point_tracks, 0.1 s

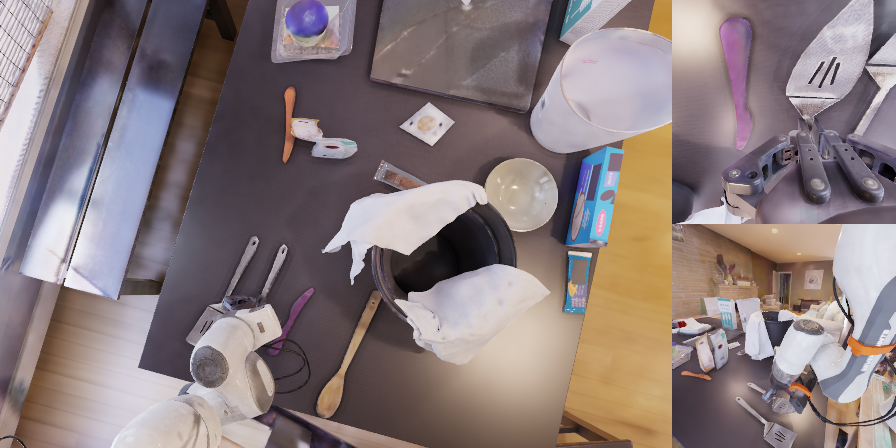R -170 174 1386, 14 -20 97, -92 -40 5, 11. Camera 1431, 0 -11 -99
0: (245.0, 320.9, 1.270)
1: (266.5, 304.7, 1.386)
2: (253.9, 299.1, 1.387)

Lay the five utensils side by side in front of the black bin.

0: (247.5, 320.1, 1.280)
1: (266.2, 301.6, 1.395)
2: (257.8, 298.1, 1.396)
